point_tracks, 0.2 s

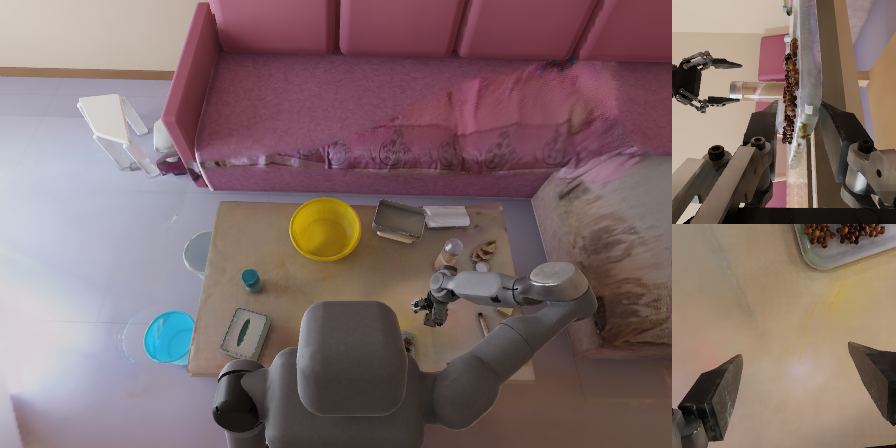R 328 330 1434, -1 49 87, -98 -16 7, 73. L 154 588 1409, 76 -57 32, -1 49 87, 27. Camera 1523, 1 -49 -87
0: (433.2, 304.2, 1.329)
1: (438.4, 316.5, 1.431)
2: (413.0, 312.0, 1.438)
10: (353.9, 411.6, 1.371)
11: (378.1, 388.3, 1.430)
12: (379.4, 386.7, 1.389)

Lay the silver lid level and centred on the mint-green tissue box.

0: (433.2, 304.2, 1.329)
1: (438.2, 316.5, 1.431)
2: (413.1, 312.0, 1.438)
10: (355.5, 411.0, 1.376)
11: (379.5, 387.6, 1.433)
12: (380.7, 386.2, 1.397)
